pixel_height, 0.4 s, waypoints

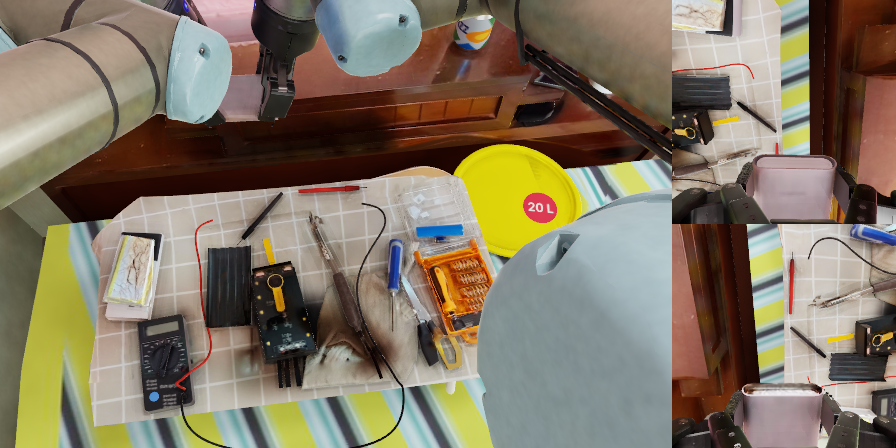R -72 615 455, -25 97 -2, 8 0 -100, 65. L -136 616 451, 28 96 2, -7 0 100, 66. Camera 840, 2 91 41, 100 -3 0

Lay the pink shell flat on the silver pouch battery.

R266094225500500500523 L215096225500500500460
